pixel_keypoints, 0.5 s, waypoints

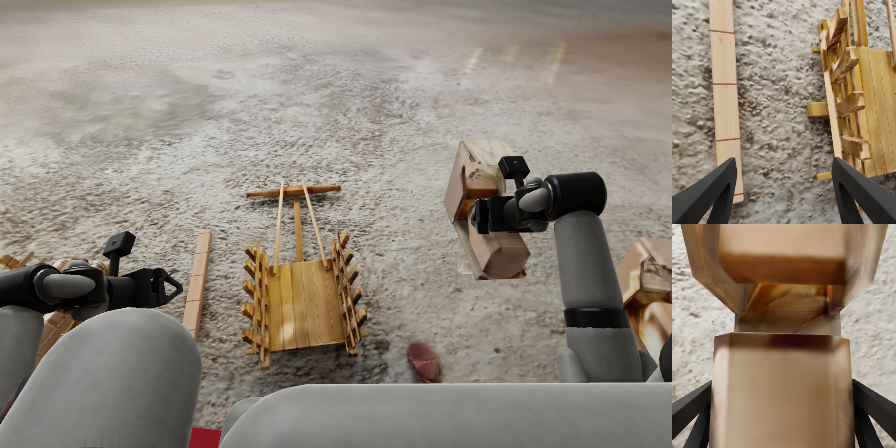R 333 -9 702, -4 12 99, 100 -3 4, 80. L -336 135 653, 28 17 94, 92 -31 -22, 59. Base. Camera 770, 0 -69 -72

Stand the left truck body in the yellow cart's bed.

R691480500643495501670494499 L274605500348594499313611501 B481517501
